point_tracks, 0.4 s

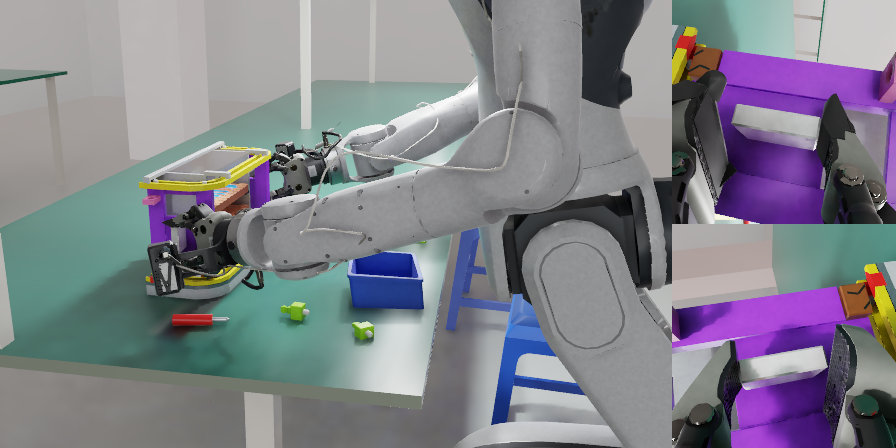R -162 -69 1447, -96 27 -11, 22 92 31, 45. L -240 24 1136, -77 4 63, -18 -97 -16, 45. Camera 452, 0 -96 -29
0: (311.2, 171.5, 1.461)
1: (246.3, 171.8, 1.437)
2: (255.2, 203.9, 1.458)
10: (230.7, 238.0, 1.061)
11: (171.0, 219.3, 1.131)
12: (180.4, 261.1, 1.142)

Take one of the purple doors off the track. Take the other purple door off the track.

0: (307.5, 170.0, 1.469)
1: (246.1, 181.4, 1.449)
2: (248.7, 191.2, 1.456)
10: (222.8, 238.8, 1.056)
11: (168.7, 233.2, 1.133)
12: (171.5, 246.1, 1.137)
